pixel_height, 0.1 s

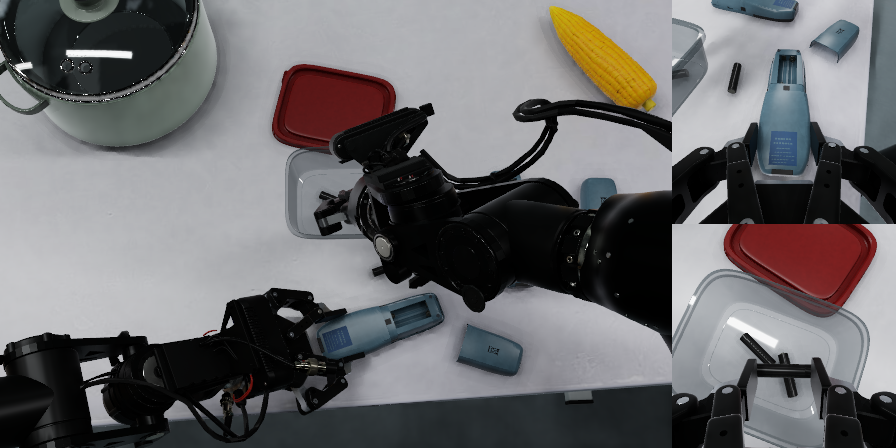R 27 808 298, -16 89 44, 93 -2 37, 41. L 6 857 137, 72 64 28, 37 0 -93, 52. Camera 877, -1 95 31, 100 1 0

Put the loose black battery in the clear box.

R361192060500501501490 L345336020500500500460
